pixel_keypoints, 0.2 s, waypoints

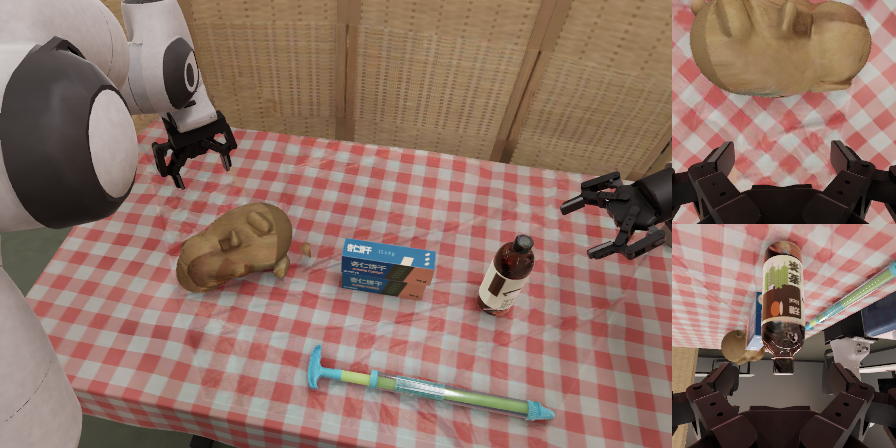R 395 11 767, -86 42 29, 16 77 -62, 85. L -253 -93 899, 4 69 73, -84 42 -35, 85. Camera 811, 0 -63 -78

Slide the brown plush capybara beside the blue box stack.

done
